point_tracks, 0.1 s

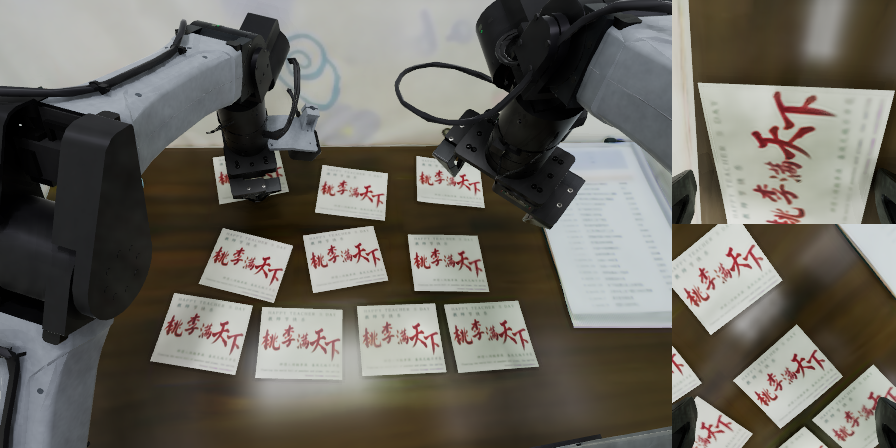R 190 -42 509, 11 33 94, 76 58 -30, 98. L -130 -88 656, -10 33 94, 22 93 -30, 97. Camera 554, 5 -50 -87
0: (523.6, 137.4, 0.396)
1: (452.3, 163.4, 0.526)
2: (537.4, 217.4, 0.491)
10: (244.7, 125.1, 0.543)
11: (258.9, 201.7, 0.638)
12: (246.5, 134.7, 0.673)

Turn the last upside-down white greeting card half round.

0: (523.6, 137.4, 0.396)
1: (452.1, 163.4, 0.526)
2: (537.6, 217.4, 0.491)
10: (248.3, 120.5, 0.537)
11: (262.1, 197.8, 0.634)
12: (250.6, 129.3, 0.668)
